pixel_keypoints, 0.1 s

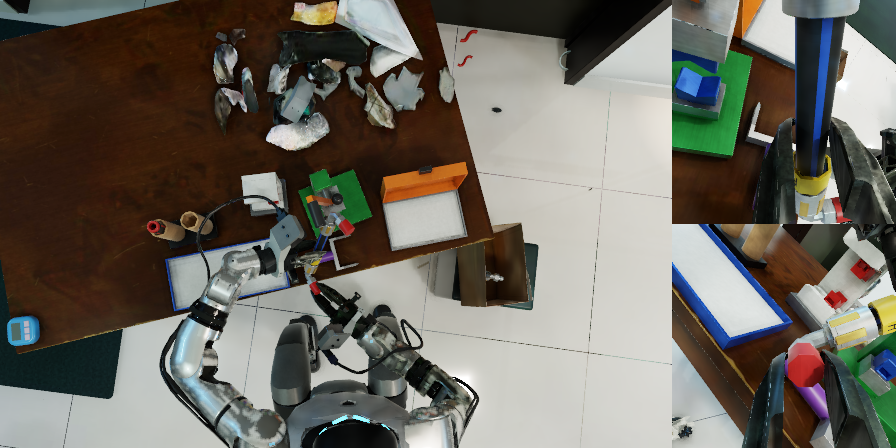R -40 140 1112, -75 -65 10, 53 -68 -50, 20. L -34 50 1052, 86 -18 48, 42 78 -47, 18. Camera 1189, 0 -10 -99

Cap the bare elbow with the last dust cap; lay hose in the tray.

R524653500475609504488585497 L428556500485544504481532497
